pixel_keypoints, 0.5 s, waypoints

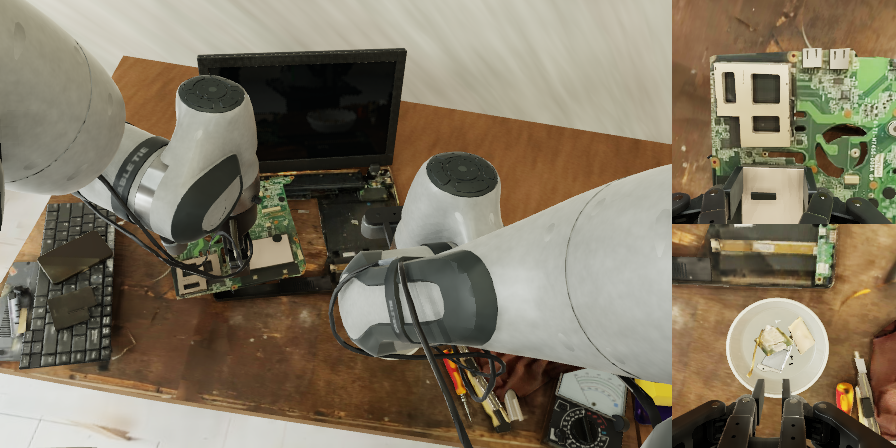R 93 143 818, -8 55 83, 99 -7 14, 19. L -158 50 874, -8 54 84, -25 -83 51, 53. Camera 845, 8 -55 -83

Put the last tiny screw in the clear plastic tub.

R578588500551645500574642500 L441477525439526511443552534
